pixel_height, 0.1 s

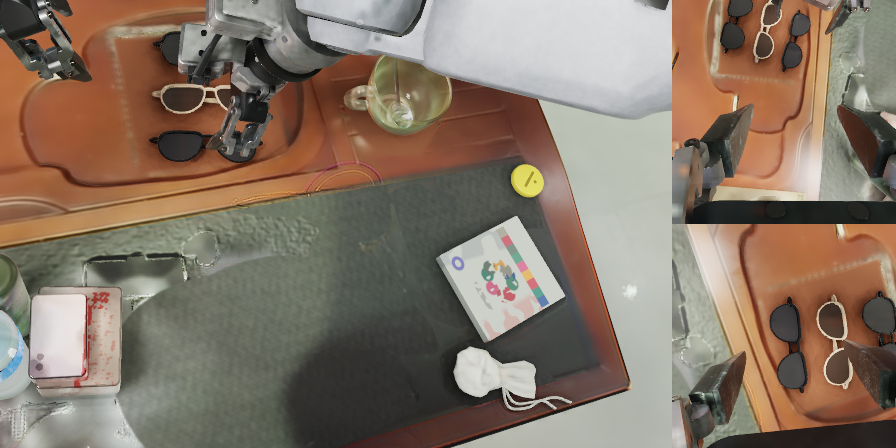R 67 737 392, -26 96 9, -9 -12 99, 78. L -65 588 362, 35 93 14, 35 1 -94, 64. Camera 857, 26 91 34, 96 -27 0

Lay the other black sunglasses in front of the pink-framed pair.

R214101148500499501510 L074042269500500500501
